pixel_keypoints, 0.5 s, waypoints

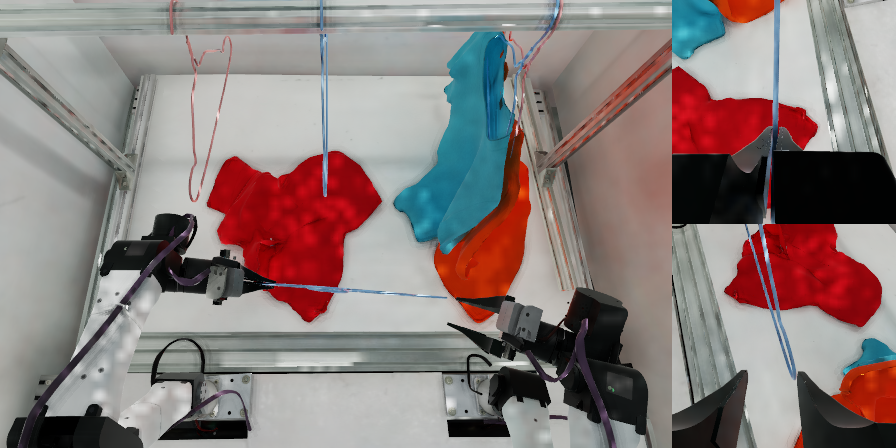R 213 154 669, -89 -27 37, 35 -92 17, 41. L -127 108 705, 95 13 28, -7 97 -22, 4. Camera 900, 1 -35 -94

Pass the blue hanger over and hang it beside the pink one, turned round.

R704689427621647435640600433 L334629453407605489403591489
